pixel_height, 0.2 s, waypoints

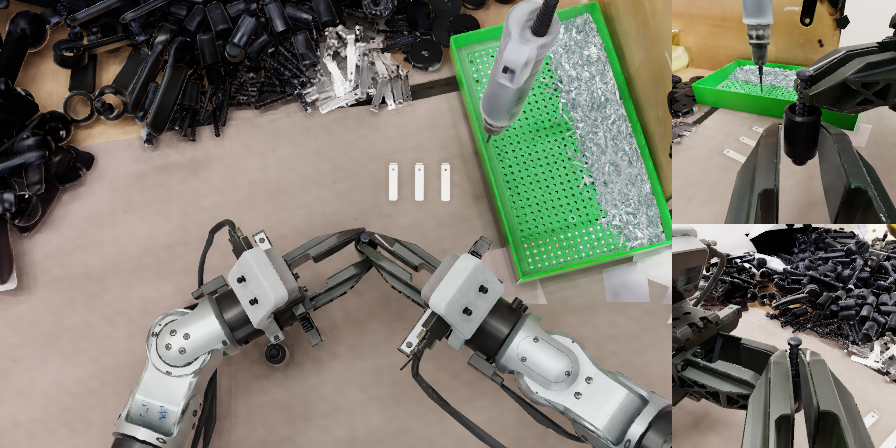R -12 745 152, -80 5 59, 59 0 81, 5. L -22 771 155, 88 1 48, 48 -2 -88, 19. Camera 852, -6 97 22, 100 6 0

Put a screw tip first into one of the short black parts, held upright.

R374246107499500500540 L363249081500500501481
